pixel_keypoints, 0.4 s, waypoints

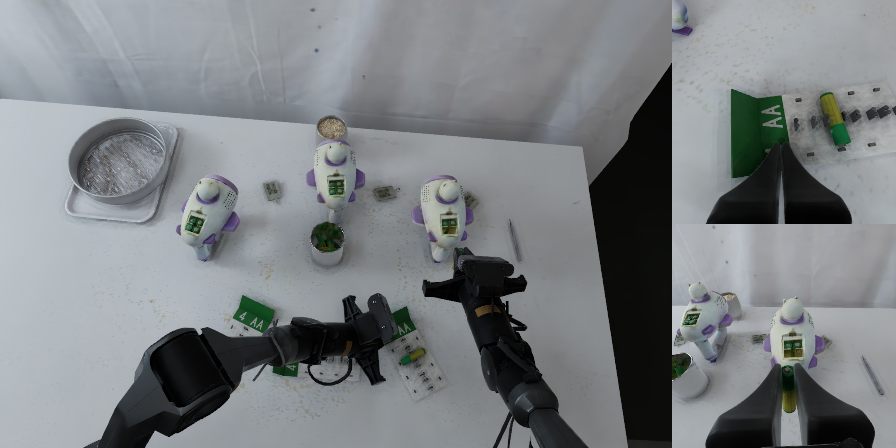R 214 54 890, -9 -62 78, 100 -4 9, 12. L 95 218 1004, 65 15 75, 31 85 -44, 0. Camera 1003, 2 -46 -89

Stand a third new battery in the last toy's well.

R647627500619548499630547497 L510671502550678504546663504
